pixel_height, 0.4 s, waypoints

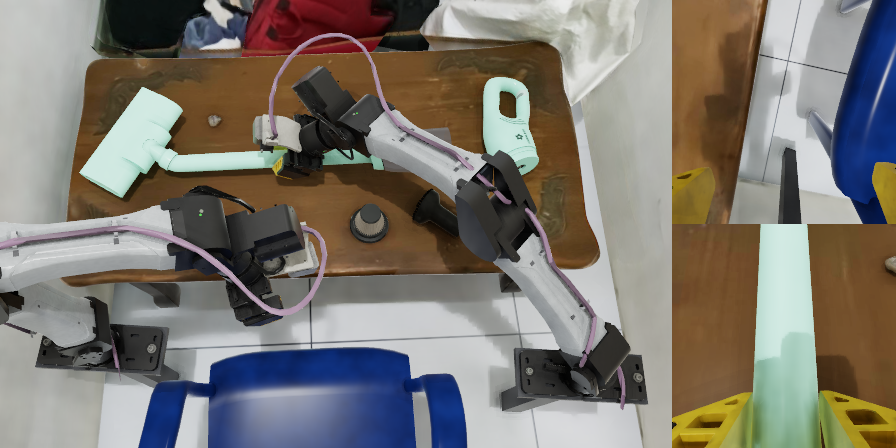R -108 959 526, -69 72 4, -6 -11 99, 32. L -116 875 266, 17 98 5, 30 0 -96, 85. Camera 1015, 0 92 38, 100 0 0

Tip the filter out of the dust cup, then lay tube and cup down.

R279167039493498498468 L262281140500500500499
